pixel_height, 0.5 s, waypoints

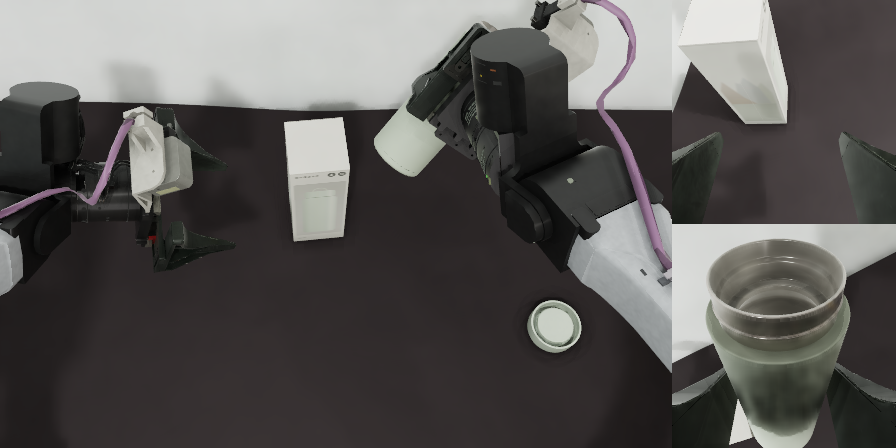R 130 610 428, -6 49 87, 82 52 -23, 60. L -102 689 343, 94 29 17, 14 12 -98, 86. Camera 849, 3 91 42, 100 -3 0

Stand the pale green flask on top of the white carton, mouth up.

R388076302551446464459 L221203160500500500501
